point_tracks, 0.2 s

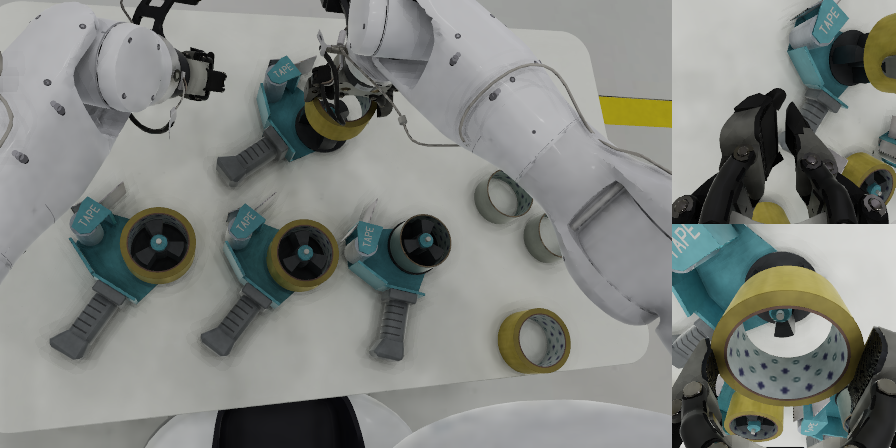R 9 -177 841, -25 11 96, 97 0 25, 99. L -159 -187 772, 23 -17 96, 96 21 -20, 0. Camera 848, 24 -25 -94
0: (368.2, 66.6, 0.725)
1: (300.9, 95.8, 0.826)
2: (383.2, 100.0, 0.855)
10: (165.3, 72.5, 0.657)
11: (219.7, 80.2, 0.770)
12: (205.4, 77.7, 0.774)

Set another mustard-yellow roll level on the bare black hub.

0: (364.1, 64.2, 0.722)
1: (311.2, 94.5, 0.828)
2: (366.2, 97.5, 0.848)
10: (165.3, 72.5, 0.657)
11: (219.7, 80.0, 0.770)
12: (205.5, 77.5, 0.773)
